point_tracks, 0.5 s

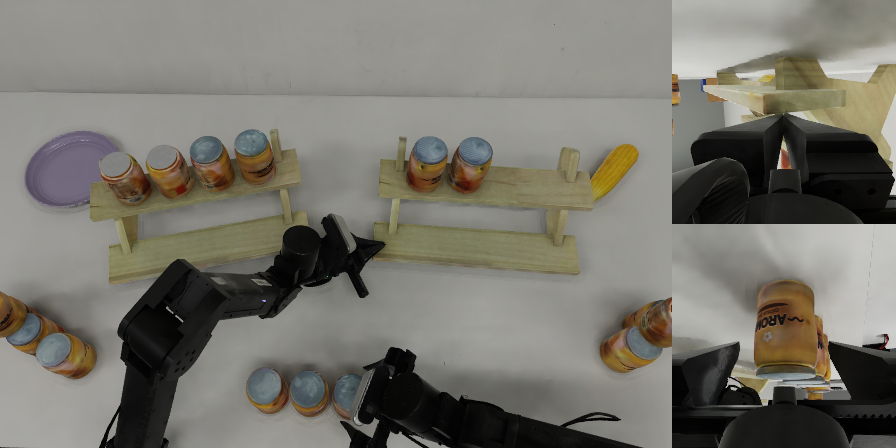R 36 279 788, -62 8 78, -42 81 -42, 87. L 82 42 927, 88 -24 41, -41 -81 42, 0. Camera 892, -1 -47 -88
0: (413.5, 412.7, 0.694)
1: (371.3, 365.6, 0.810)
2: (344.7, 429.1, 0.765)
10: (323.0, 262.9, 0.878)
11: (376.9, 241.6, 0.931)
12: (381.6, 250.3, 0.922)

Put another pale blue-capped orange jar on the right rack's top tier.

0: (407.2, 411.2, 0.703)
1: (360.2, 376.8, 0.809)
2: (344.7, 414.4, 0.782)
10: (322.4, 265.7, 0.883)
11: (375.3, 245.2, 0.940)
12: (380.0, 253.8, 0.932)
